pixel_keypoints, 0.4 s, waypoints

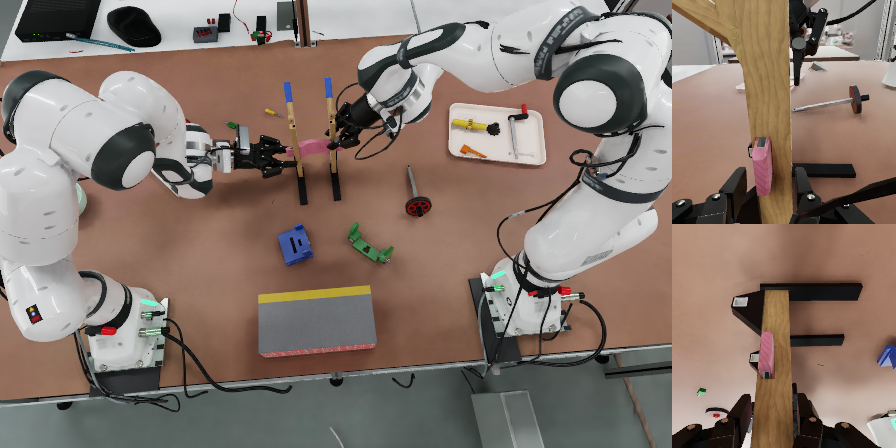R -14 -238 1093, -67 40 63, 13 90 -42, 42. L -129 -198 1146, 96 -3 28, 14 91 -40, 43. Camera 1050, -1 -42 -91

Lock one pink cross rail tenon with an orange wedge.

R525337497494360499497390496 L416399500458412502456389499
